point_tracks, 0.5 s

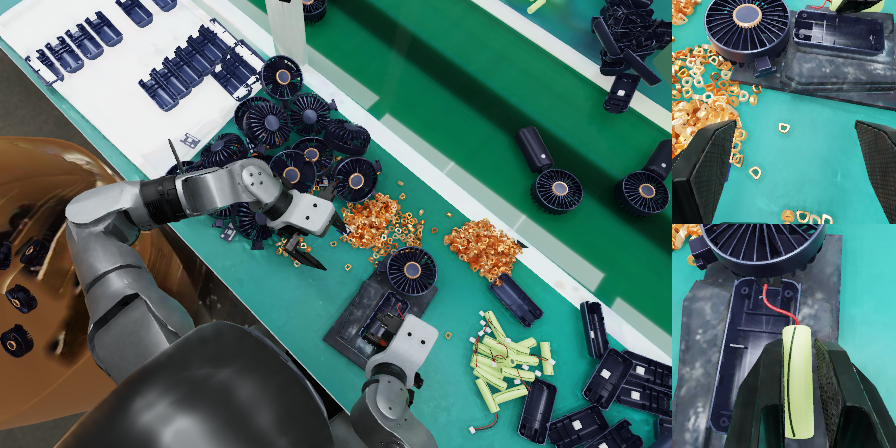R 100 167 638, 27 -37 89, 86 50 -6, 15. L -5 39 630, 66 57 49, -48 82 -30, 64. Camera 708, 0 -33 -95
0: (386.1, 383.2, 0.531)
1: (389.0, 323.0, 0.639)
2: (407.9, 334.2, 0.637)
10: (276.4, 203.5, 0.571)
11: (319.3, 271.6, 0.618)
12: (345.2, 226.4, 0.643)

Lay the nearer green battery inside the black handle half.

0: (375.4, 372.7, 0.532)
1: (385.8, 316.1, 0.638)
2: (396.5, 322.9, 0.637)
10: (276.3, 203.7, 0.571)
11: (319.2, 272.0, 0.617)
12: (345.3, 226.1, 0.643)
